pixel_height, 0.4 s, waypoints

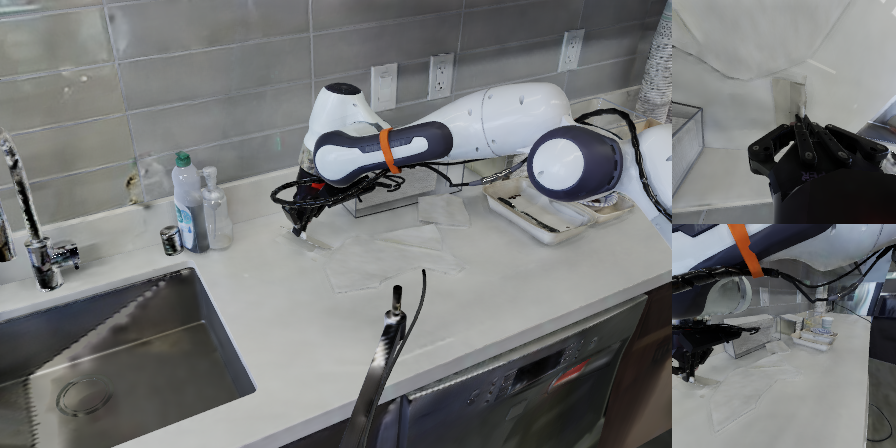R -80 730 1089, -27 96 6, -68 -14 -72, 8. Camera 777, 0 55 84, 100 0 0

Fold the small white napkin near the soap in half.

R294236033507500494492
